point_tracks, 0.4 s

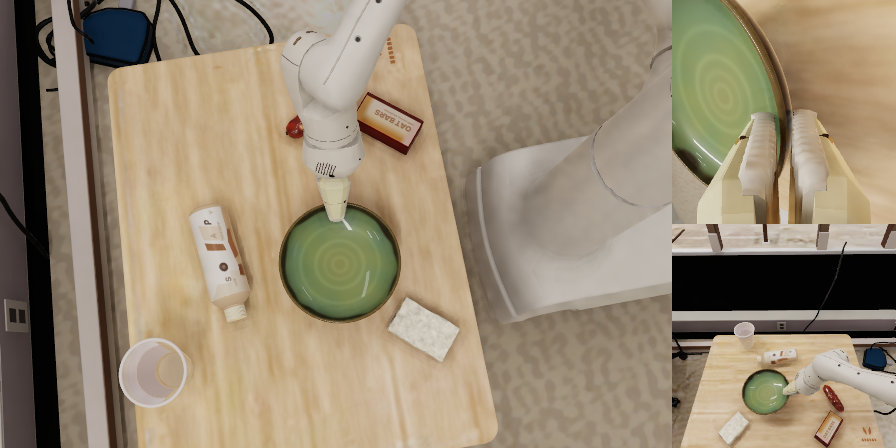R 3 -26 991, 5 70 72, -7 -71 70, 13. Camera 1048, 0 -21 -98
0: (333.9, 153.3, 0.905)
1: (338.3, 215.6, 0.980)
2: (336.8, 202.2, 1.003)

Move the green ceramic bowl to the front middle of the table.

0: (360.9, 125.6, 0.920)
1: (362.7, 186.5, 0.999)
2: (361.5, 178.8, 1.013)
